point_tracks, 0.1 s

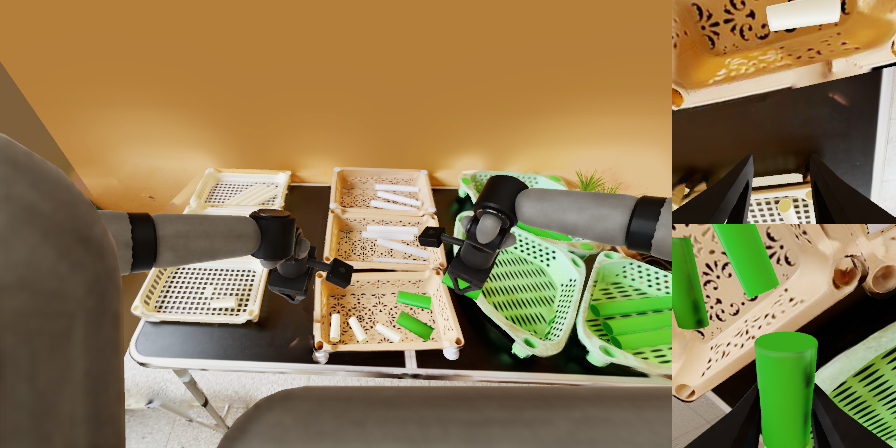R 261 124 682, 0 70 72, 59 -58 56, 29. L -79 137 672, -1 69 73, -20 71 -68, 36. Base. Camera 677, 0 -70 -72
0: (480.9, 246.6, 0.596)
1: (458.3, 292.7, 0.668)
2: (467.2, 276.3, 0.696)
10: (291.7, 254.9, 0.585)
11: (292.9, 303.6, 0.653)
12: (300.6, 280.3, 0.691)
base: (0.000, 0.000, 0.000)

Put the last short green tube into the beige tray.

0: (466.4, 246.4, 0.596)
1: (445.8, 292.0, 0.669)
2: (454.0, 277.2, 0.694)
10: (277.6, 252.3, 0.586)
11: (281.2, 301.8, 0.653)
12: (288.1, 277.9, 0.692)
